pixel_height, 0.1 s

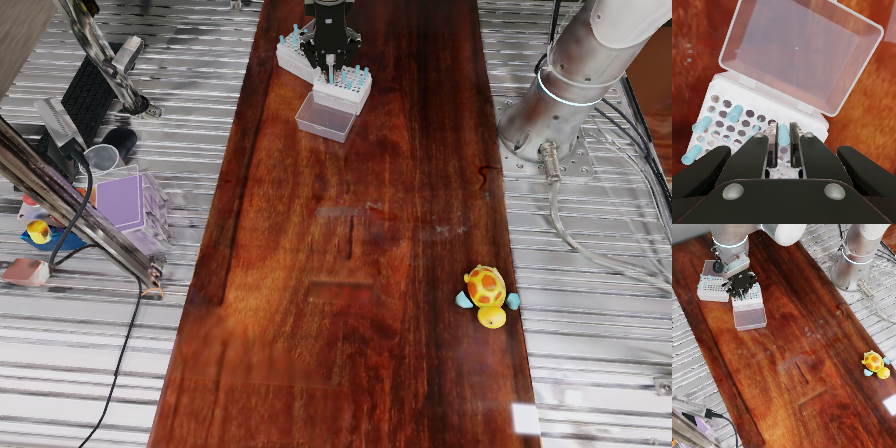R -12 611 676, 1 100 0, -100 1 -5, 9. Camera 691, 0 89 45, 100 0 0

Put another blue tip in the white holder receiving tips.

R330071093500500501491
